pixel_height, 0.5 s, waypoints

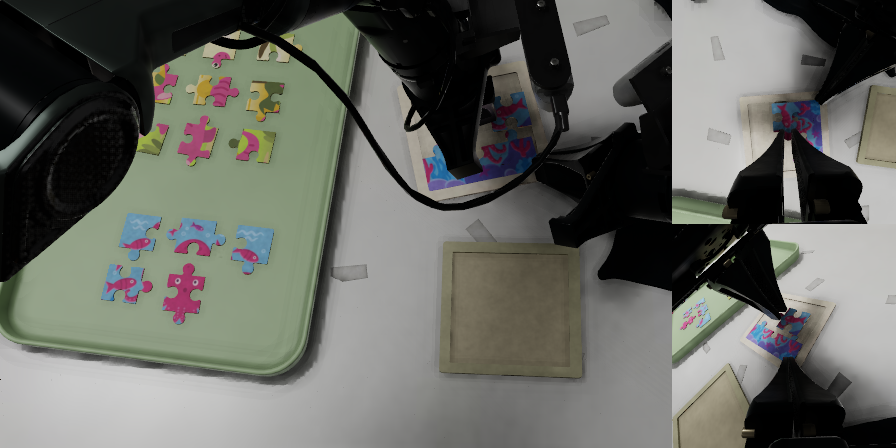R 76 695 316, -72 56 40, 65 37 66, 0. L 25 671 358, 34 94 2, 11 -1 -99, 7. Camera 709, -13 92 37, 99 14 0

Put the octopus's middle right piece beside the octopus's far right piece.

R550163022498500499500 L309205060496519505495
